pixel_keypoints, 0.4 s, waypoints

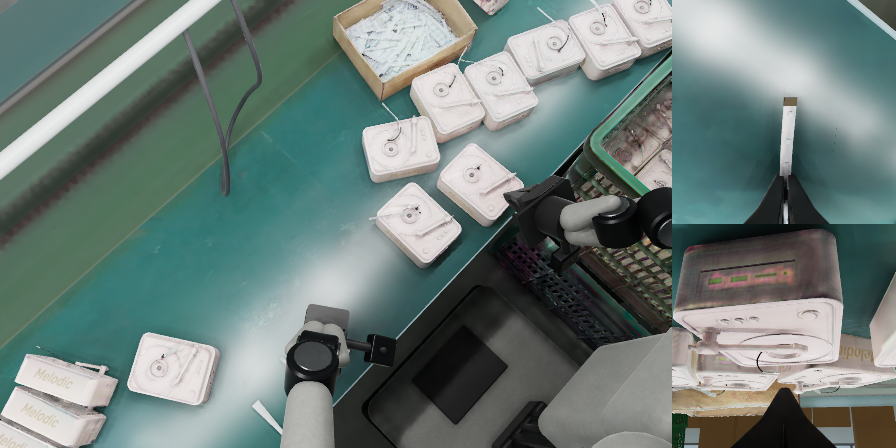R 282 -41 945, -40 -30 87, -80 58 -17, 0. L -18 201 963, 1 29 96, -18 94 -28, 2. Camera 992, -1 -29 -96

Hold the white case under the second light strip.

R727494500 L487665473488685477490669476
